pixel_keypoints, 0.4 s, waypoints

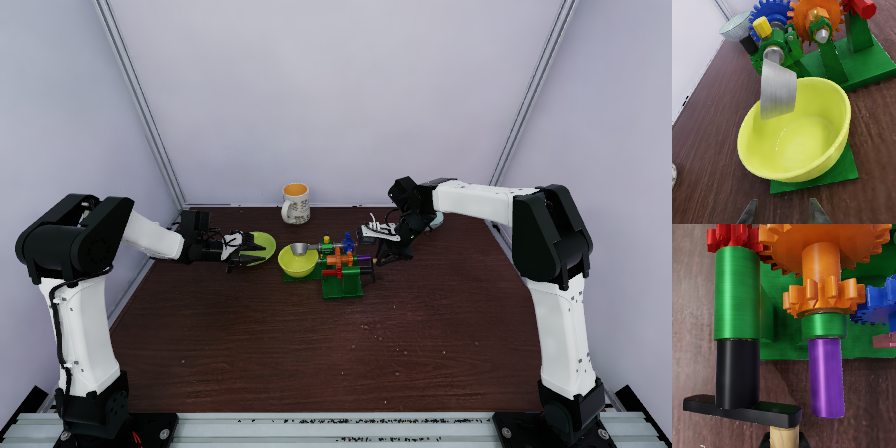R 116 99 780, -51 70 50, -7 -62 79, 13. L -206 82 811, 91 10 41, 9 91 -41, 26. Camera 665, 1 -77 -63

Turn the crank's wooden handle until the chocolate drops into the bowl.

R569515516543565520541555511 L380540500426554502426535498
